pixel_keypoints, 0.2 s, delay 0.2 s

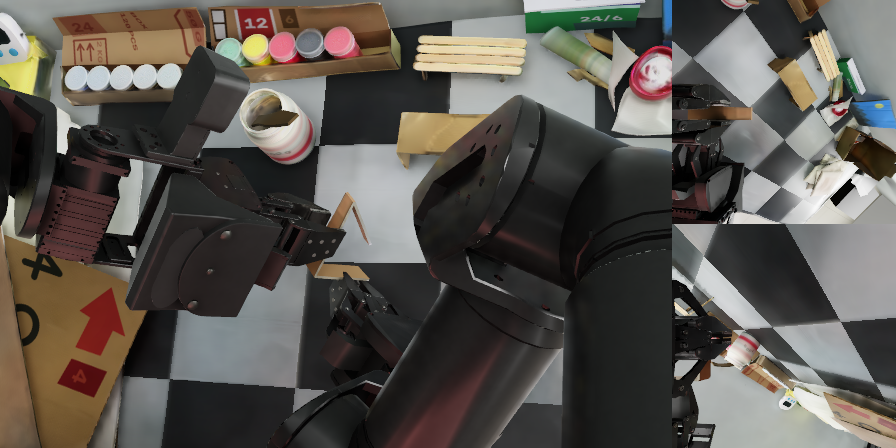R 10 59 820, -33 -57 75, -83 -20 -52, 0. L -14 7 766, 79 11 60, 43 59 -68, 16. Camera 852, -29 -26 -92

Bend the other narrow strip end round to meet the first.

R571711495531580496513574496 L362488500489523507480502493
